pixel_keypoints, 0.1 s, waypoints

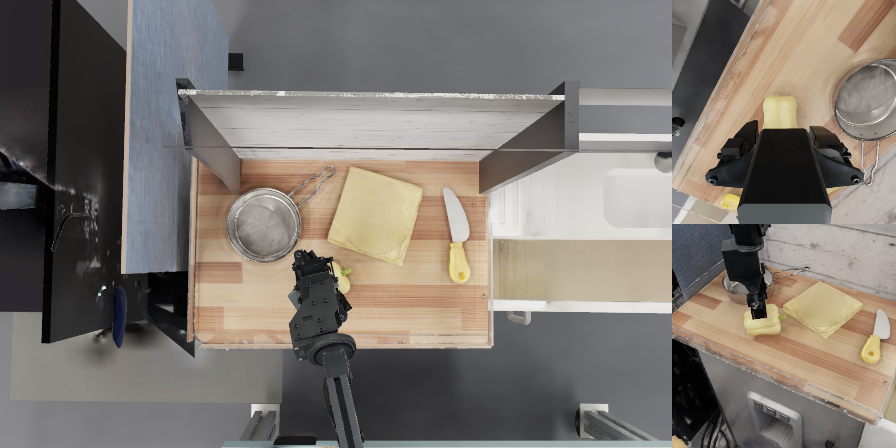R -17 76 985, 1 3 100, -56 -83 3, 51. Camera 1051, 0 -5 -100

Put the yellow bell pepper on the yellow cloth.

R485597537504629532472557533
